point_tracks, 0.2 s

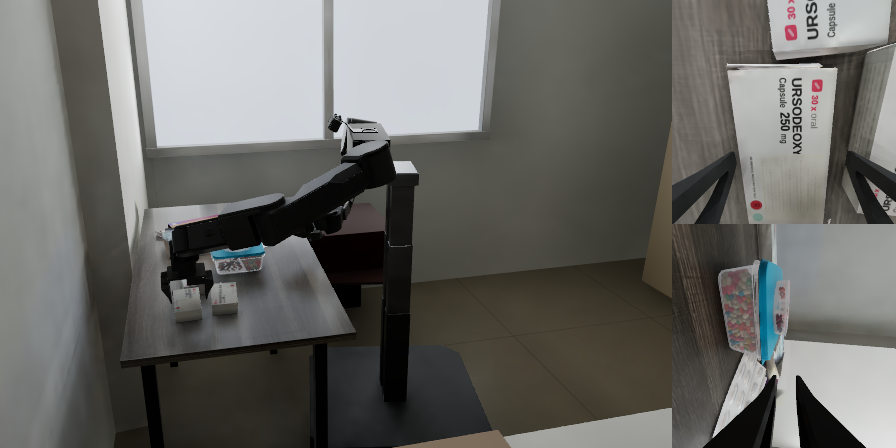R -174 18 2065, -96 17 -24, -7 -91 -40, 16. L -417 206 1727, -5 86 50, 96 -9 25, 93. Base. Camera 829, 0 -94 -34
0: (318.8, 223.2, 2.094)
1: (285.2, 234.2, 2.073)
2: (284.1, 224.4, 2.058)
10: (185.4, 261.6, 1.667)
11: (209.0, 294.5, 1.742)
12: (168.0, 299.5, 1.713)
base: (0.000, 0.000, 0.000)

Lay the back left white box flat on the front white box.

0: (318.8, 223.2, 2.094)
1: (285.2, 234.3, 2.073)
2: (284.1, 224.4, 2.058)
10: (185.3, 262.5, 1.668)
11: (208.9, 295.4, 1.742)
12: (167.5, 300.2, 1.714)
